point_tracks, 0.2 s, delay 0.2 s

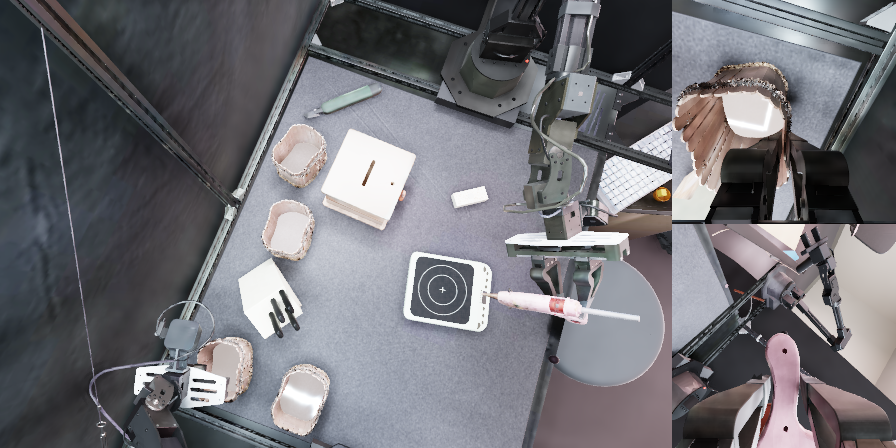R 336 124 595, 21 97 13, 61 -3 -79, 22. L -260 278 796, 2 4 100, -100 -9 3, 2. Camera 914, 0 -21 -98
0: (559.1, 229.5, 0.579)
1: (555.7, 308.6, 0.612)
2: (587.1, 312.8, 0.578)
10: (174.2, 391.8, 0.676)
11: (194.3, 368.5, 0.796)
12: (205.9, 369.7, 0.796)

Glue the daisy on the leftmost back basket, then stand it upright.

0: (559.1, 229.6, 0.579)
1: (563.6, 309.7, 0.603)
2: (578.4, 311.7, 0.587)
10: (170.8, 402.1, 0.639)
11: (193.7, 375.8, 0.759)
12: (204.5, 376.9, 0.758)
